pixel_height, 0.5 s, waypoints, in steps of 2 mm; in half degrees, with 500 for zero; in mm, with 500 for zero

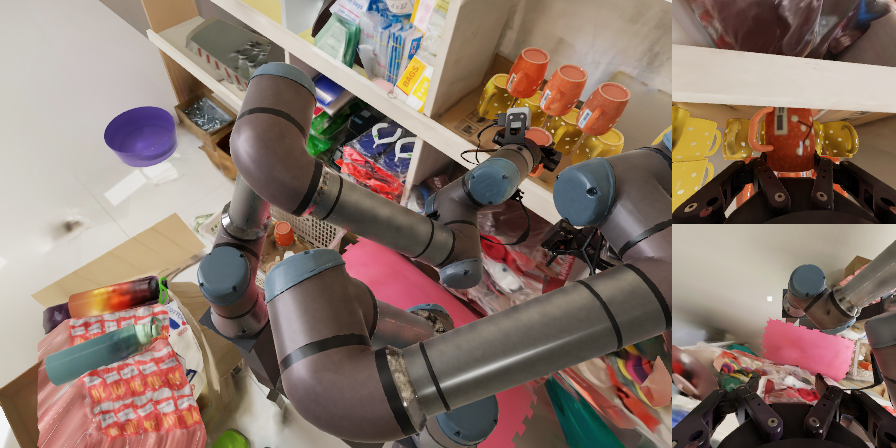R 420 646 339, -1 100 0, -88 0 48, 88. L 456 666 690, 60 35 72, -77 -1 64, 65. Camera 1723, 0 82 57, 100 0 0

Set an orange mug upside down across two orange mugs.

R574273538 L583079604474556490459
